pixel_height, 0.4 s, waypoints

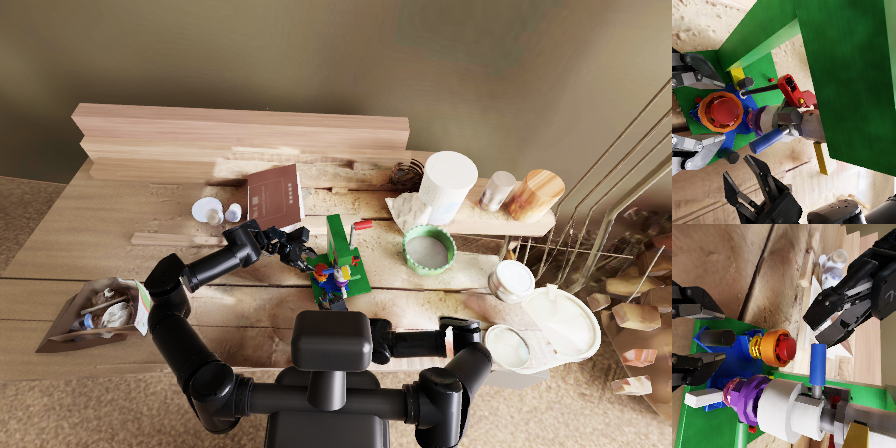R -8 1213 488, -35 44 83, 92 0 39, 36. L -62 1134 596, 70 71 -7, -10 0 -99, 49. Camera 1276, 2 83 56, 100 -2 0

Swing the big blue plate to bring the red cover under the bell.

R335296055500492500501 L312263141500500500501
